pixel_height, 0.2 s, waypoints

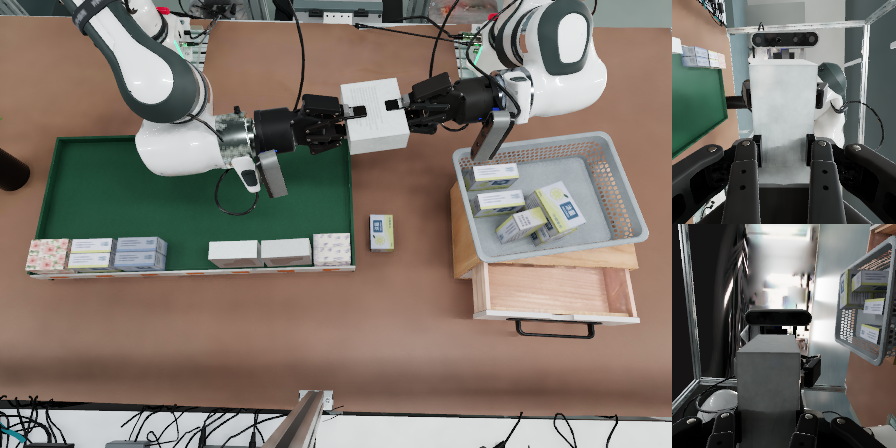R 37 585 380, 99 -1 15, 1 100 -5, 40. L 91 585 394, -99 2 -15, -3 -100 5, 34. Camera 1071, 0 95 32, 100 0 0

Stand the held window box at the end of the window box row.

R358119485500500501460 L391113485500500500466
